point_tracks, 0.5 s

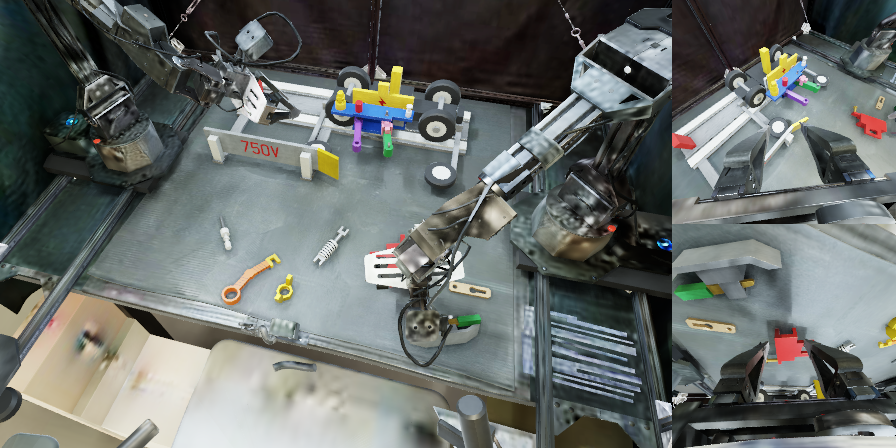R 119 94 743, -1 35 94, -100 3 -2, 54. L -88 -226 802, 73 0 68, 51 67 -54, 44. Camera 708, -1 -59 -81
0: (416.2, 258.6, 0.631)
1: (424.4, 276.8, 0.744)
2: (382.9, 278.0, 0.743)
10: (232.8, 92.0, 0.721)
11: (297.2, 114.1, 0.785)
12: (282.2, 96.6, 0.820)

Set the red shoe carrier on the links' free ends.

0: (412.1, 261.8, 0.658)
1: (421.0, 278.6, 0.771)
2: (380.4, 279.5, 0.770)
10: (233.8, 97.0, 0.730)
11: (296.4, 119.3, 0.797)
12: (281.4, 101.0, 0.830)
